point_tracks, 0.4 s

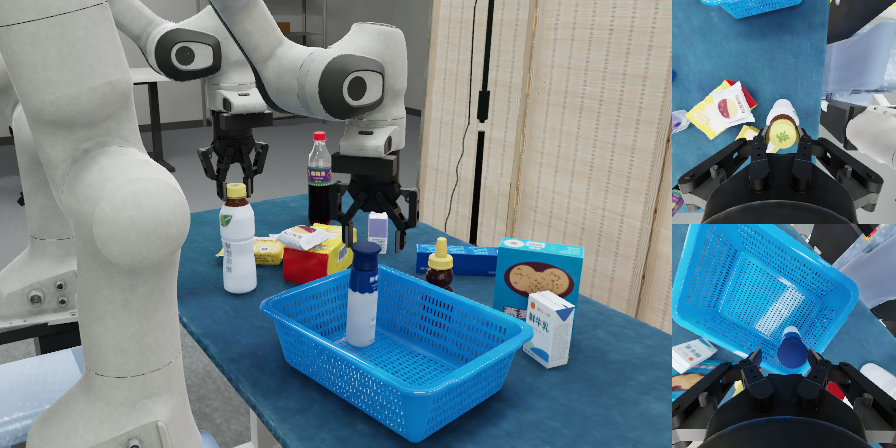R 60 30 1041, 0 95 32, -95 -10 29, 72. L -192 -66 1253, -1 95 32, -86 16 -49, 39. Camera 552, 1 -95 -33
0: (375.0, 169.2, 1.002)
1: (402.2, 245.9, 1.028)
2: (345.8, 239.7, 1.054)
10: (232.7, 127.2, 1.214)
11: (220.6, 191.7, 1.238)
12: (249.6, 187.6, 1.268)

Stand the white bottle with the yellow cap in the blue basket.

0: (381.2, 148.2, 0.951)
1: (409.1, 229.6, 0.976)
2: (349.7, 223.2, 1.003)
10: (232.5, 118.2, 1.208)
11: (230.0, 182.0, 1.242)
12: (239.8, 180.6, 1.251)
